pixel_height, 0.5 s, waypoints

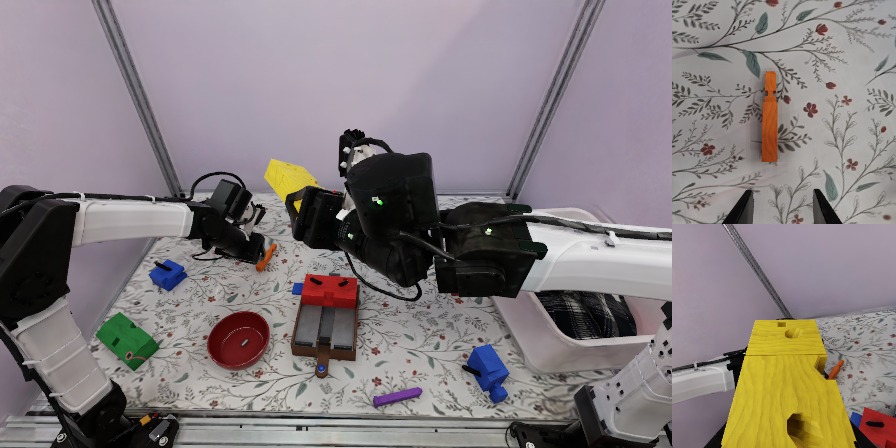R -39 268 361, -60 21 77, 75 50 44, 60. L -205 563 556, 21 86 47, 95 -6 -31, 40. Camera 649, 0 64 77, 100 1 0

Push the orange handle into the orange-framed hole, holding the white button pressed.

R310205381500500500459 L255255068503499504499
